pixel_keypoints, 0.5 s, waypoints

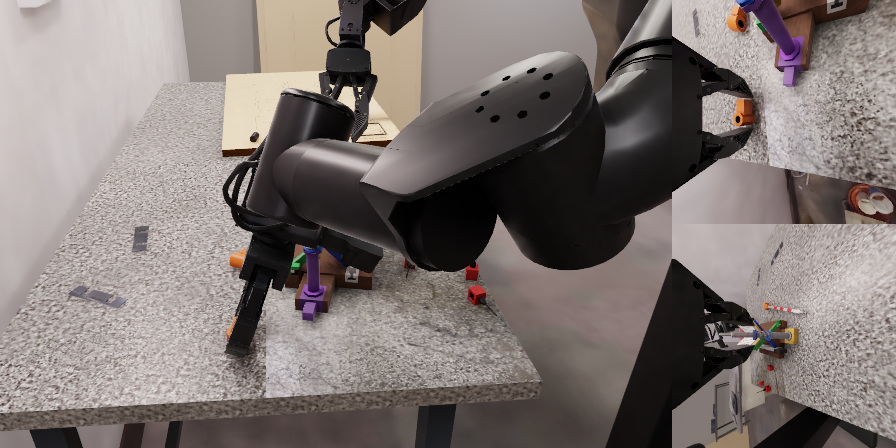R 10 -160 982, -10 96 -27, 99 7 -13, 37. L -130 149 735, -35 82 46, -2 49 -87, 58. Camera 499, 0 -88 -48

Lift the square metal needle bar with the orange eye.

R512279500488366500522368500 L437532482405671480415612487
